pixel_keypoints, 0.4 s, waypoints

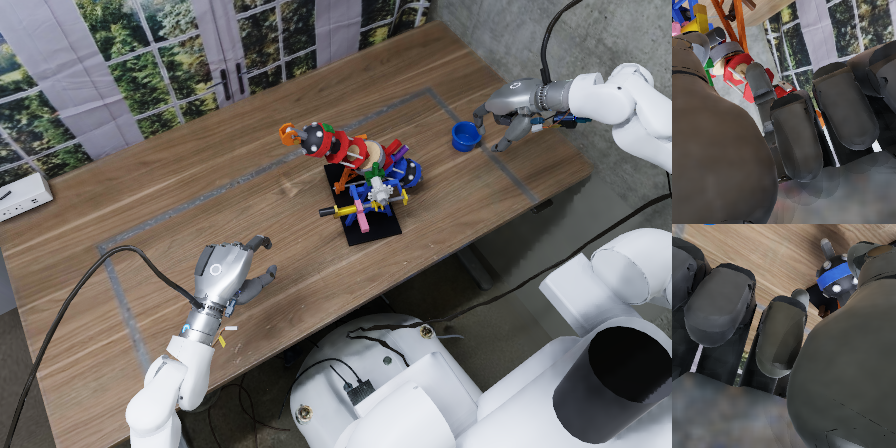R 327 -180 1034, 0 50 87, 37 81 -46, 37, tips -61 -130 237, -58 -177 237, -24 -130 145, -1 -129 144, 15 -131 138. L -129 65 948, 37 -11 92, -22 -97 -2, 31, tips -56 148 222, -56 188 221, -26 152 124, -7 162 127, 13 158 114. Camera 1093, 0 -50 -87

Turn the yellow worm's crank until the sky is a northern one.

R670312500645358501661390499t500500500i500501500r500500500l500500500 L389576485421536487428580487t500501500i500499500m500500500
